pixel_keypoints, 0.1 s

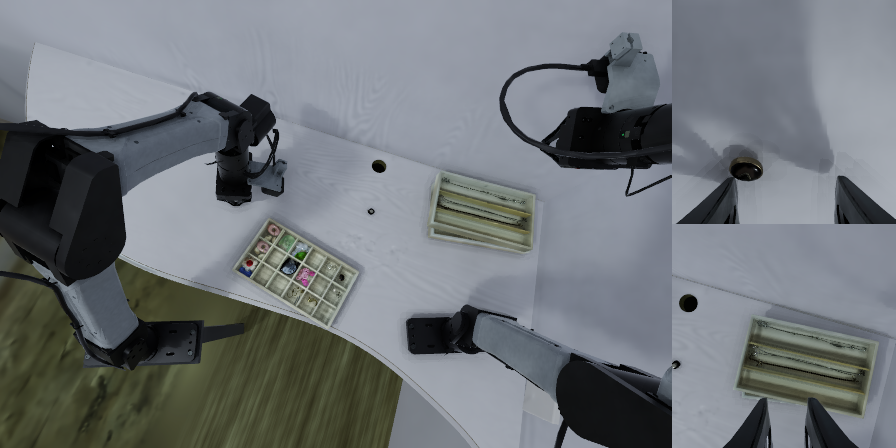R 312 -113 430, -5 -19 98, 100 2 6, 20. L -223 -71 684, -24 35 91, 6 94 -34, 48. Camera 668, 7 -29 -95

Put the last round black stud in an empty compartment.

R807369500707380500731382500 L393402478406461493407424486
